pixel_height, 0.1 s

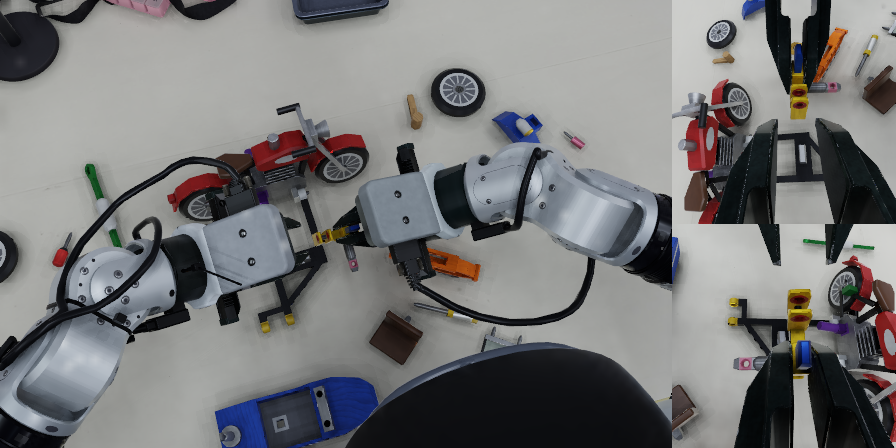R 9 558 197, -80 60 -5, -26 -27 93, 8. L -37 530 178, 70 59 39, 27 28 -92, 22. Camera 684, 0 94 34, 100 0 0

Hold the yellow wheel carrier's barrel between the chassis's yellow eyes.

R343229129501500501492 L293242153500500500501
